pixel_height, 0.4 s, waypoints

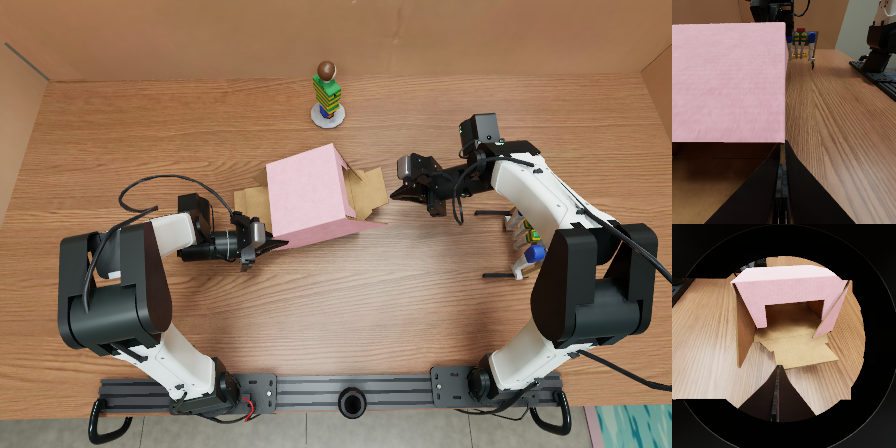R 120 668 307, -81 58 3, 3 -1 100, 0. L -111 724 230, 95 29 15, 16 1 -99, 3. Camera 784, 0 94 35, 100 0 0

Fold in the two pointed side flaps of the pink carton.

R403220121500502503500 L283242059500500500497
